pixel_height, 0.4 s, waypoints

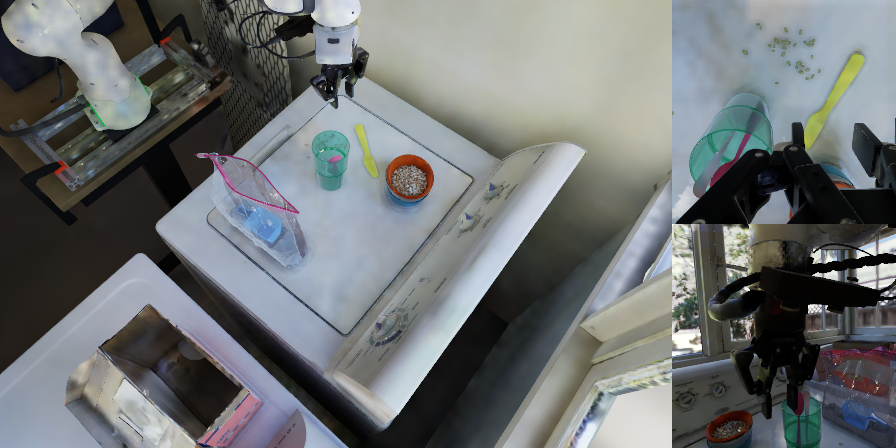R 13 783 704, 5 100 -2, 76 -3 64, 38. Camera 984, 0 89 45, 100 0 0

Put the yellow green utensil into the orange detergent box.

R360123070499552504501
